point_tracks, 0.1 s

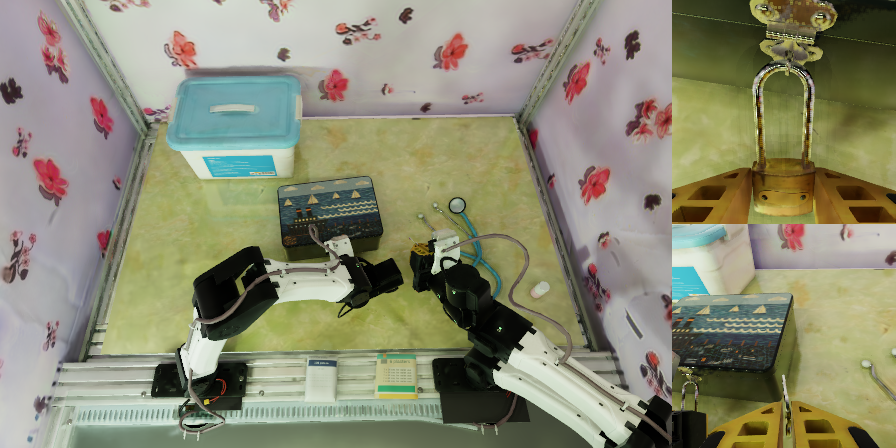R 175 53 881, -36 -61 71, 93 -24 27, 2. L 9 116 1005, -16 -13 98, 96 -26 13, 29. Camera 960, 0 -49 -87
0: (448.9, 289.0, 0.796)
1: (413.4, 250.0, 0.878)
2: (422.3, 247.4, 0.884)
10: (349.3, 285.1, 0.887)
11: (349.3, 268.7, 1.008)
12: (330.1, 274.2, 1.002)

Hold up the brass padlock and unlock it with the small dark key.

0: (448.9, 289.0, 0.796)
1: (413.7, 249.9, 0.878)
2: (422.0, 247.5, 0.884)
10: (344.8, 279.5, 0.875)
11: (341.1, 275.5, 0.995)
12: (333.1, 277.5, 0.992)
